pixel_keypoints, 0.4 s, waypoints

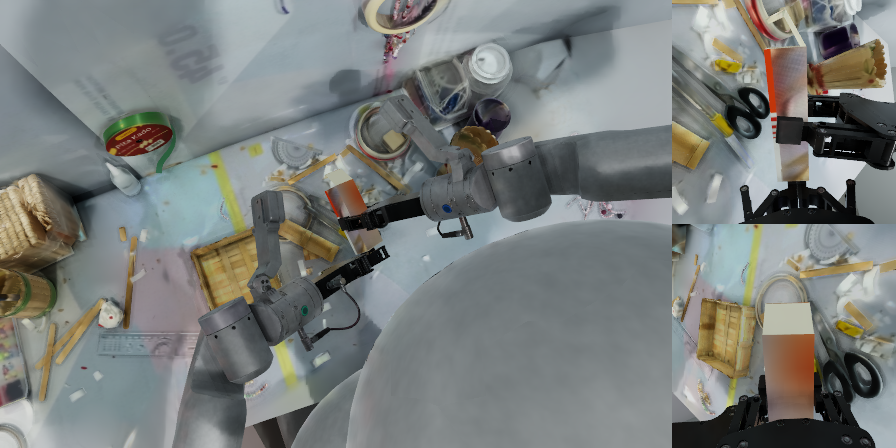R 33 -10 838, -69 16 71, 64 -34 69, 38. L 49 47 834, 64 -34 69, 63 -29 -72, 0. Camera 905, 0 -24 -97

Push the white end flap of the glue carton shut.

R587468500518494516526487484 L476612497534558499525563499
